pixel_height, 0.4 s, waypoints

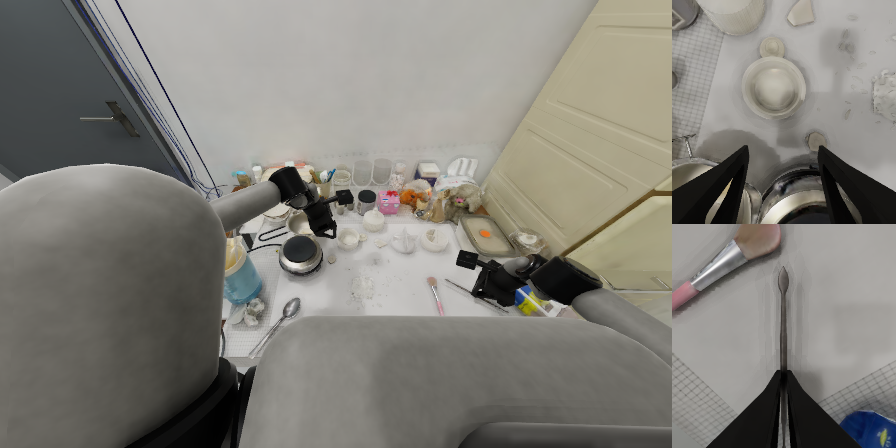R 393 531 247, -14 98 10, 58 0 81, 5. L -15 463 425, 41 91 10, 26 -1 -97, 58. Base. Camera 563, 0 72 69, 100 0 0

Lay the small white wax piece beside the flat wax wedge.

R461290043504479499495 L330226109501500500501 B500500500
